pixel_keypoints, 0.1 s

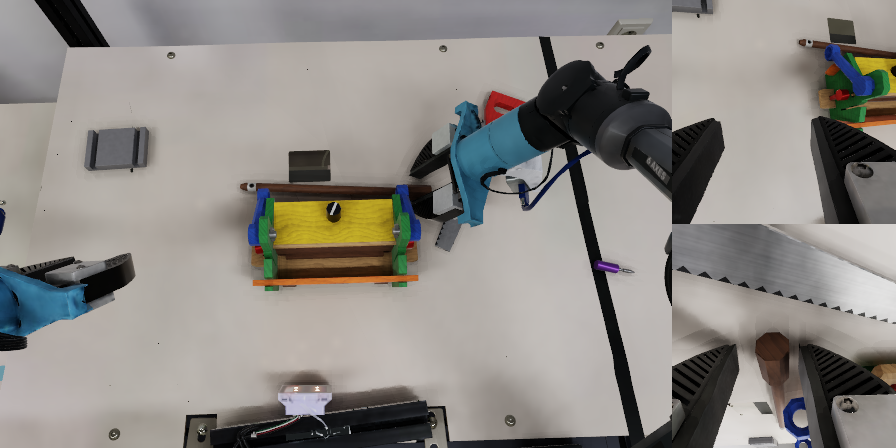R 118 -50 660, -49 27 83, -7 94 -34, 42. L -240 44 467, 31 -22 93, 94 -6 -33, 60. Camera 619, 0 -34 -94

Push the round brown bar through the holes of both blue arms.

R643400503580441492581460514 L142639500294564499228567502
